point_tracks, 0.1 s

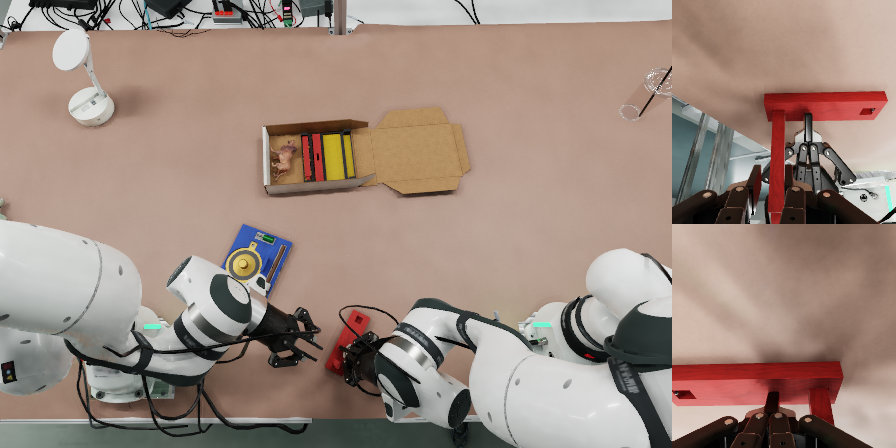R 20 304 960, -53 -1 85, -48 82 -30, 0. L -48 282 875, 67 56 48, 48 -83 29, 24. Camera 1037, -1 -34 -94
0: (374.6, 364.8, 0.859)
1: (346.1, 345.7, 0.963)
2: (342.2, 353.3, 0.958)
10: (273.8, 328.1, 0.817)
11: (319.2, 342.8, 0.882)
12: (309.4, 361.0, 0.869)

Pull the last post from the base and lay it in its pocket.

0: (374.4, 364.8, 0.865)
1: (345.9, 345.6, 0.969)
2: (341.9, 353.1, 0.963)
10: (275.2, 328.6, 0.819)
11: (320.5, 342.9, 0.884)
12: (310.4, 361.7, 0.870)
